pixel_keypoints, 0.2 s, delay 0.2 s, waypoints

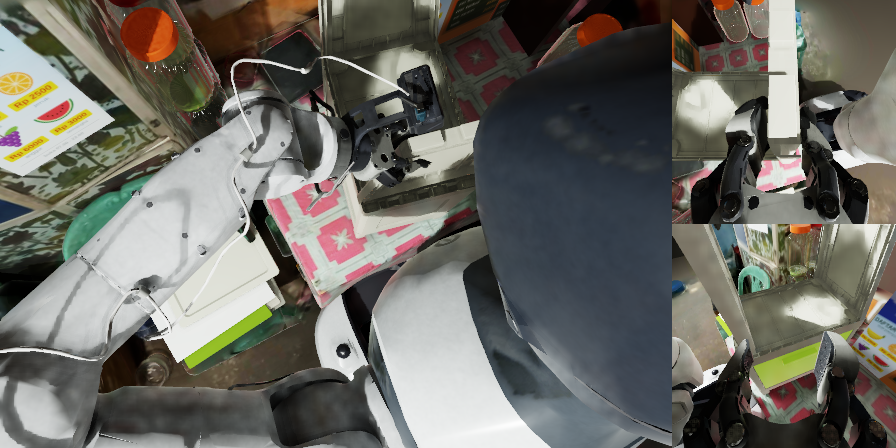R 347 -198 665, -98 -10 19, 14 -97 19, 69. L 116 -104 577, 80 -9 60, 24 95 -19, 26. Camera 1072, 0 -19 -98

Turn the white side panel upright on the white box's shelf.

R788327499707361499709283500 L517395515581407518579388509
